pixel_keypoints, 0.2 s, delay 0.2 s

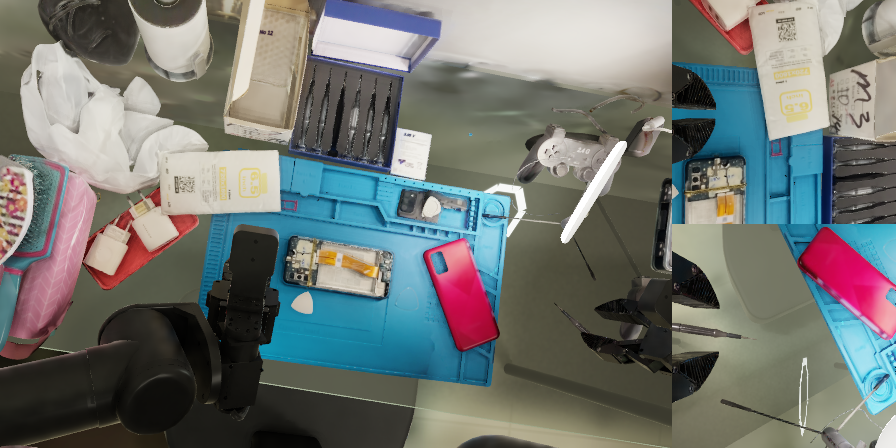R 401 157 999, -42 -2 91, 56 -79 24, 39. L -121 58 902, -7 -36 93, 98 16 14, 8. Camera 1001, 15 -9 -98

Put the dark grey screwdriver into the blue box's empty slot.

R827709529749684525770646519 L407625500425565500402560499
